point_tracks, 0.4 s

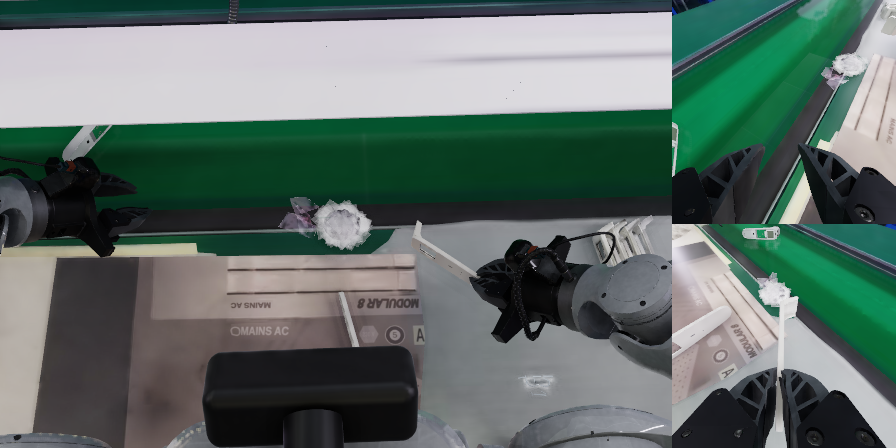R 183 72 1051, -56 -8 83, 59 -74 33, 4. L -264 -29 1101, 58 -8 81, 56 76 -33, 33. Camera 1072, 0 -41 -91
0: (555.8, 295.9, 0.952)
1: (476.6, 288.4, 1.048)
2: (487.1, 273.7, 1.055)
10: (57.9, 208.1, 1.004)
11: (145.3, 217.0, 1.092)
12: (125.8, 186.9, 1.110)

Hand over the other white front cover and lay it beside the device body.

0: (456.3, 256.4, 0.971)
1: (379.6, 276.0, 1.052)
2: (382.5, 261.4, 1.060)
10: (123.3, 234.1, 0.976)
11: (209.4, 260.9, 1.054)
12: (200.0, 224.5, 1.074)
